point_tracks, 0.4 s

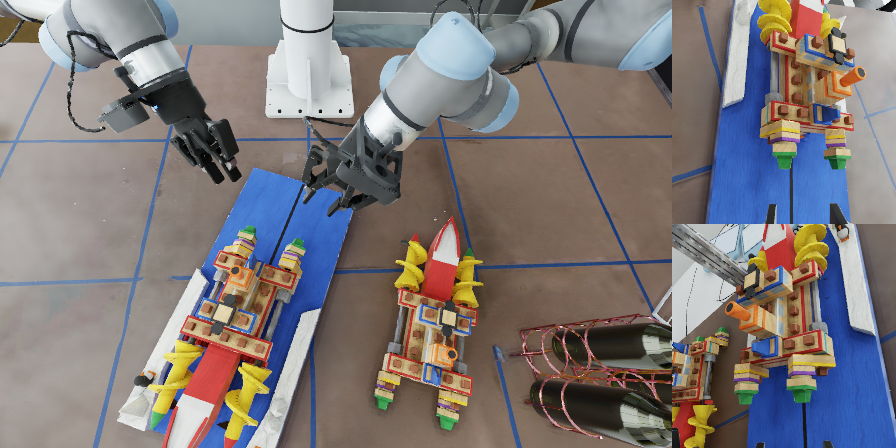R -200 -87 557, 36 77 52, -82 0 57, 47. L -29 -35 541, -55 52 65, -83 -44 -34, 47. Camera 705, 5 -42 -91
0: (184.8, 113.0, 0.494)
1: (237.7, 174.6, 0.538)
2: (214.9, 177.9, 0.576)
10: (360.3, 159.0, 0.463)
11: (303.2, 194.9, 0.530)
12: (335.5, 212.7, 0.552)

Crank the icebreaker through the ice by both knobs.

0: (184.7, 113.0, 0.495)
1: (237.7, 174.5, 0.538)
2: (214.8, 177.9, 0.577)
10: (359.1, 158.1, 0.463)
11: (301.9, 193.9, 0.530)
12: (334.4, 211.9, 0.553)
